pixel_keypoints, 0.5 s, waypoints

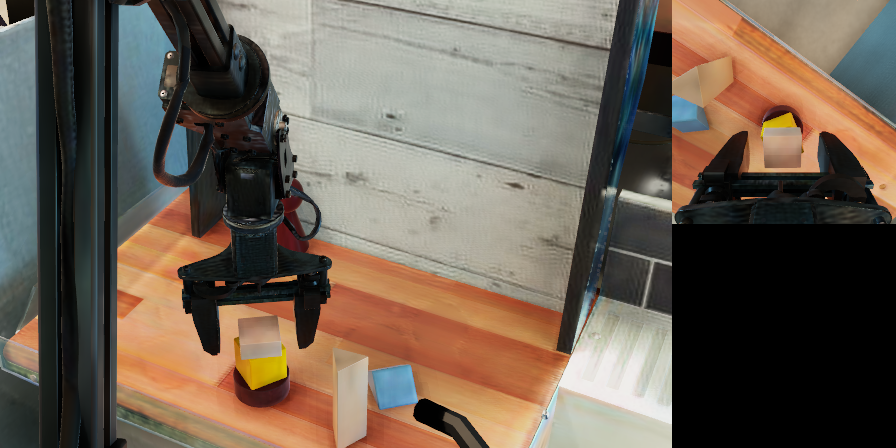R -55 73 687, -1 83 56, -99 6 -12, 55. Camera 513, 0 -82 -57

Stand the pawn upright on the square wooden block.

R399252593476436597385407642
